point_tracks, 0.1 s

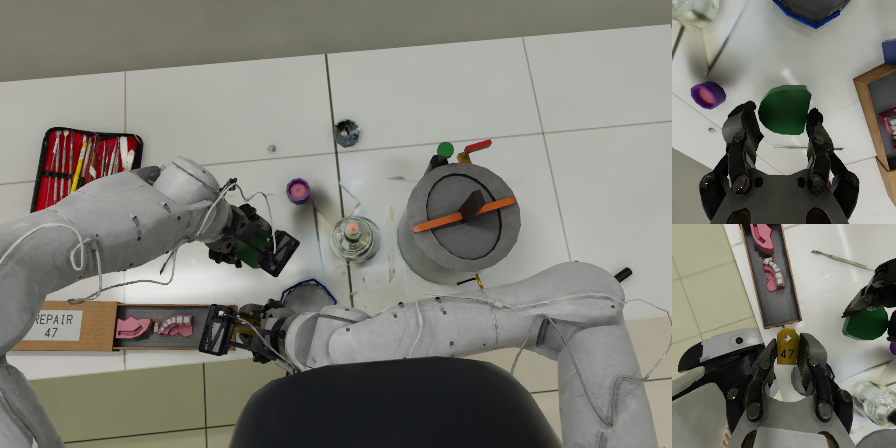R -146 169 888, -63 3 77, 22 -95 21, 28. L -156 35 954, 24 28 93, -54 83 -11, 62. Camera 993, 0 -26 -97
0: (288.9, 335.9, 0.795)
1: (244.2, 340.6, 0.883)
2: (251.5, 311.7, 0.893)
10: (218.4, 224.9, 0.843)
11: (235.4, 263.2, 0.950)
12: (261.1, 224.5, 0.959)

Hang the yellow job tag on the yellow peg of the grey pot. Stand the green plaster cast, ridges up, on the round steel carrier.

0: (310.5, 342.9, 0.793)
1: (259.5, 340.3, 0.876)
2: (266.3, 318.1, 0.884)
10: (218.1, 229.1, 0.831)
11: (241.7, 264.8, 0.938)
12: (265.5, 231.2, 0.941)
